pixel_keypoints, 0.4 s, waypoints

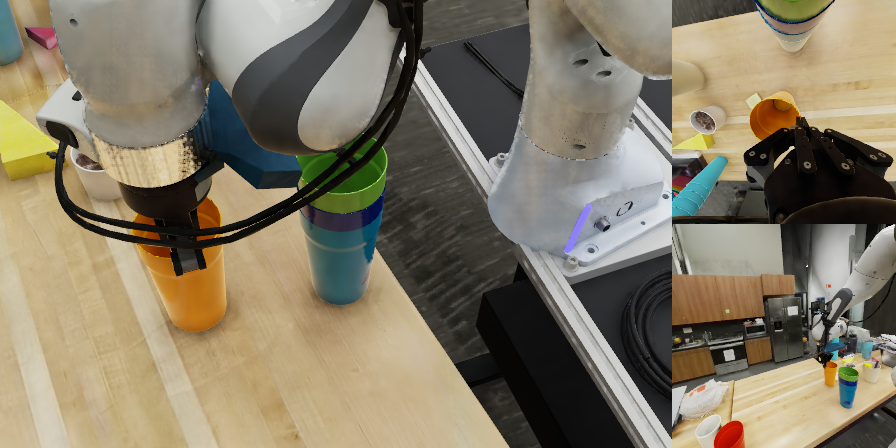R -142 33 732, -2 57 82, 33 78 -53, 3. Camera 732, 0 -63 -77

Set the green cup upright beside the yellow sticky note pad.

R334422487348508500360574478
